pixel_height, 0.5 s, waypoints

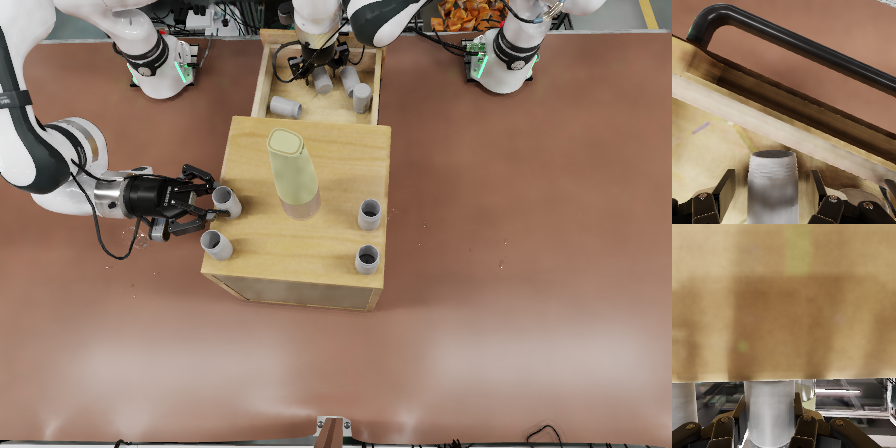R -219 681 287, 100 1 -8, 8 0 100, 40. L -58 816 680, -3 98 17, 95 -2 30, 66. Camera 1046, -2 94 34, 100 2 0

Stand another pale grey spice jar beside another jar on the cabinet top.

R226202365501501500536 L320078226499501502442
